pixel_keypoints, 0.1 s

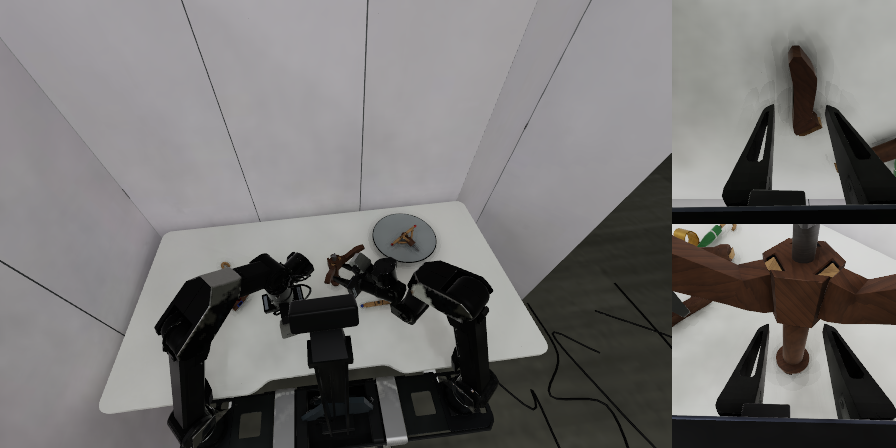R 12 145 846, -81 -20 56, 54 -65 54, 45. L -147 244 828, -4 53 85, -96 22 -18, 42. Camera 809, -3 -66 -75

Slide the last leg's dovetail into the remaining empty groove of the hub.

R537590505496585502508558508 L445605507438629505462619507
